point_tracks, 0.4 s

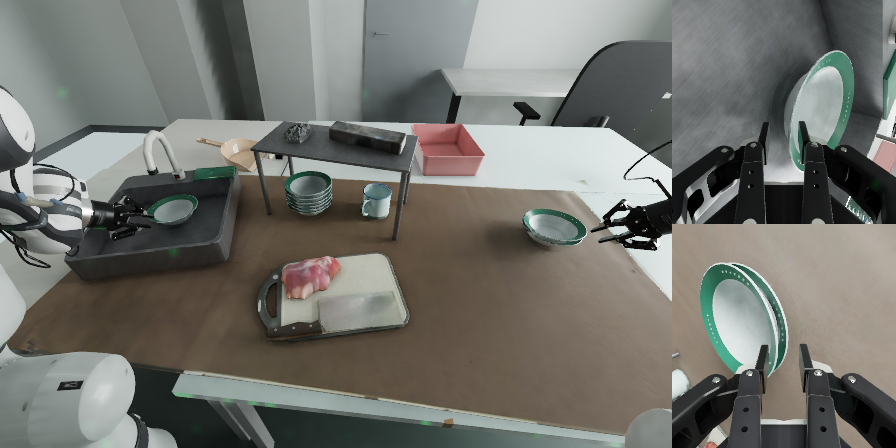R 705 28 767, -31 33 89, 50 85 -14, 30. L -593 -9 906, 40 12 91, 35 -94 -3, 30. Camera 623, -2 -76 -65
0: (660.0, 218.8, 0.660)
1: (594.9, 226.5, 0.770)
2: (606.7, 242.5, 0.763)
10: (104.4, 215.7, 0.797)
11: (150.2, 213.6, 0.905)
12: (145.0, 228.6, 0.907)

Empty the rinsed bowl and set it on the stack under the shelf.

0: (660.3, 218.5, 0.657)
1: (594.8, 226.1, 0.767)
2: (606.6, 242.4, 0.760)
10: (91.3, 210.6, 0.762)
11: (140.0, 210.8, 0.872)
12: (134.1, 226.1, 0.871)
